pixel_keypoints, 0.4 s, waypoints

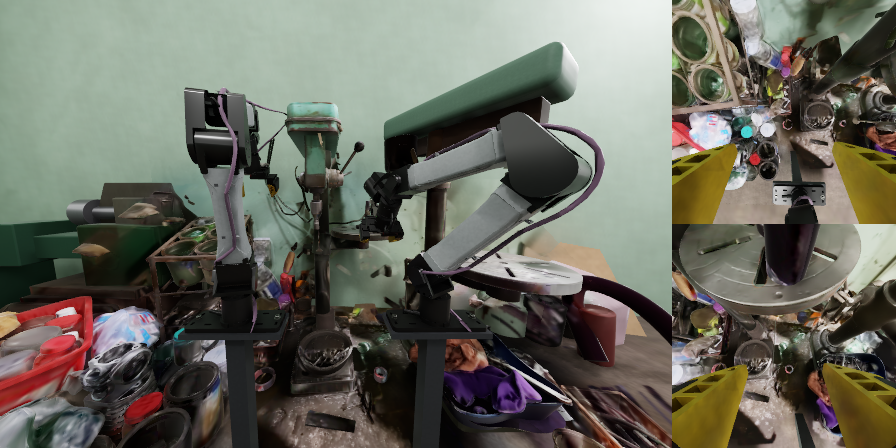R 143 52 666, -2 62 78, 100 -2 4, 76. L -273 -105 683, -2 83 56, 100 1 3, 94. Camera 655, 0 -99 -12

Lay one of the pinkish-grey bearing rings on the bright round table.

R541565538525592537557596497
